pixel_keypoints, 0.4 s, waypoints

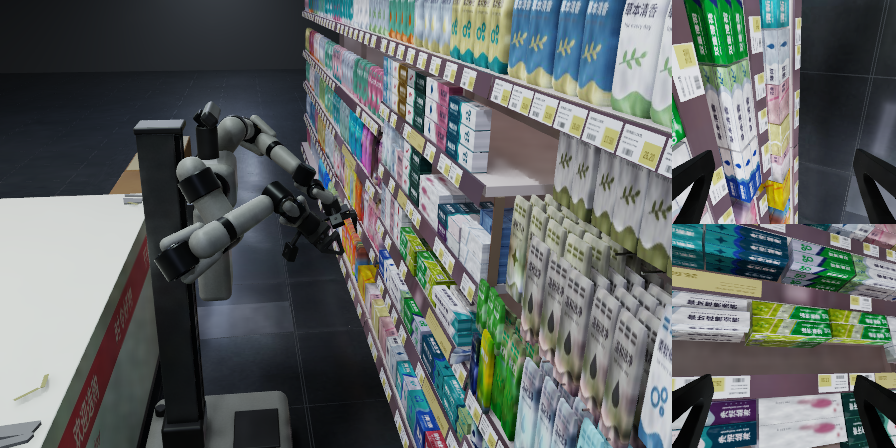R -9 56 1735, 61 54 58, -46 -37 81, 89. L 23 38 2147, 34 86 37, -93 36 1, 90. Camera 1429, 0 -94 -34

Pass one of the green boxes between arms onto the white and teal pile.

R483546554519569576493552557 L513485524524534525546507520
